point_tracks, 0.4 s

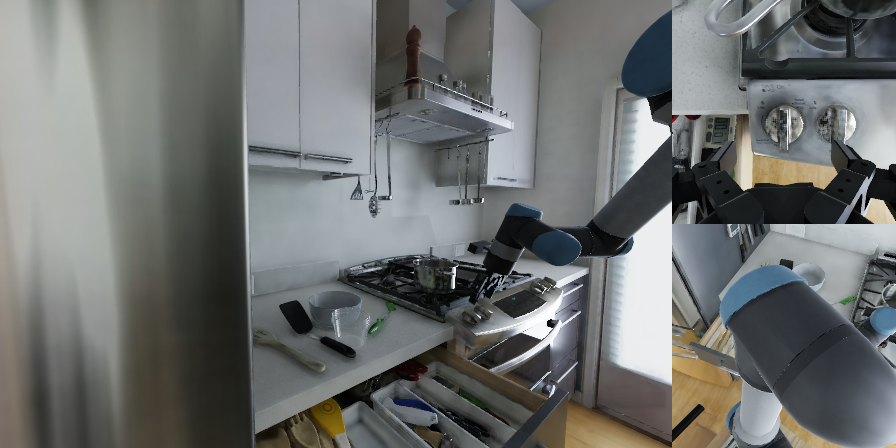R 443 228 825, -21 90 37, 82 -4 57, 85. Camera 379, 0 -100 -7
0: (497.6, 265.1, 0.781)
1: (471.4, 301.8, 0.795)
2: (489.1, 295.0, 0.855)

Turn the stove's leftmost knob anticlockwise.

0: (497.8, 266.1, 0.779)
1: (471.7, 303.0, 0.793)
2: (489.2, 296.2, 0.853)
